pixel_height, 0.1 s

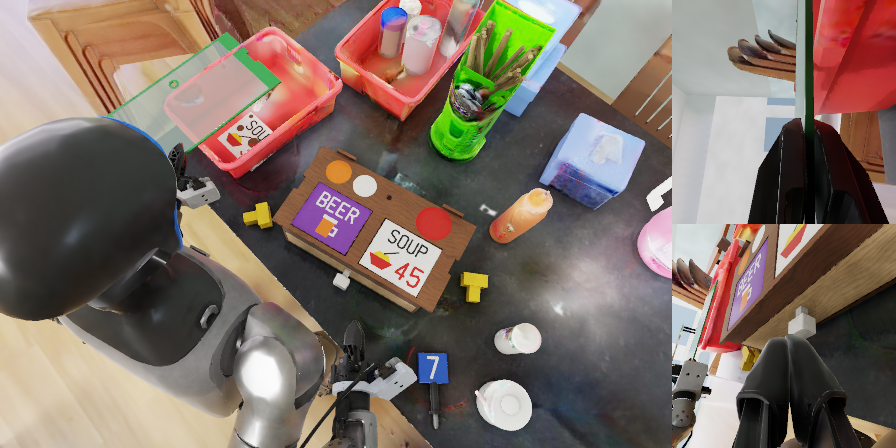R 26 703 85, 4 24 97, 48 85 -23, 0. L -298 711 413, 9 0 100, 0 100 0, 4. Camera 809, -1 94 35, 100 1 0

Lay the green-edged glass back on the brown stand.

R353326106500500500501 L180149098500500500496
